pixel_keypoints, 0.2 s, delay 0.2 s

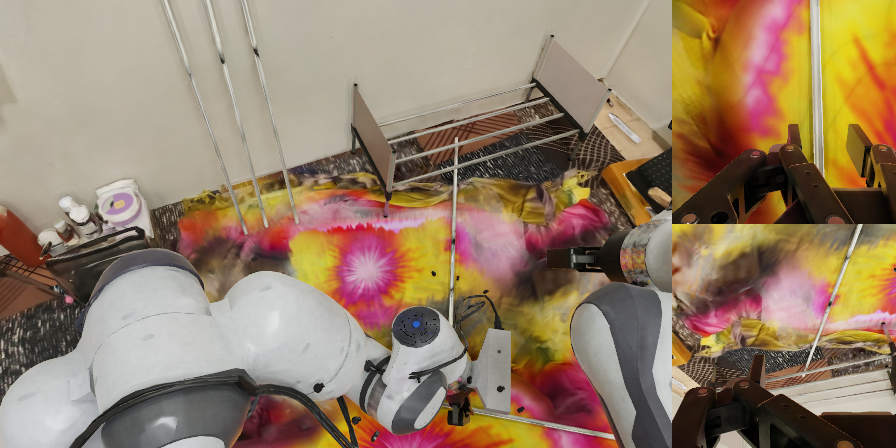R 373 55 714, 2 8 100, -100 -2 3, 88. L 255 339 911, 42 56 71, -20 82 -53, 38. Camera 1009, -1 -55 -84

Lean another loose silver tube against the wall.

L617741504631797501633746505
